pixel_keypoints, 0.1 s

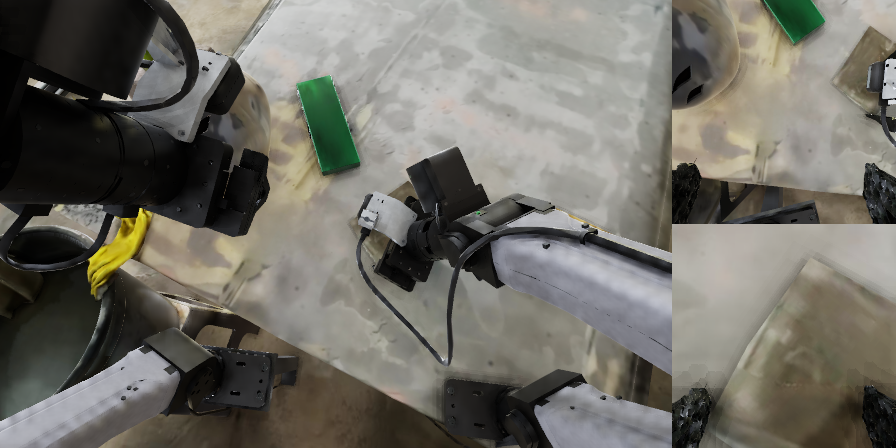R 91 37 553, -34 15 93, 43 -85 29, 88. L -116 -45 329, 20 -4 98, 93 31 -18, 93. Camera 552, -6 -37 -93

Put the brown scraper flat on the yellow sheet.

R606497522548554521576471519 L283407500437459499335409501
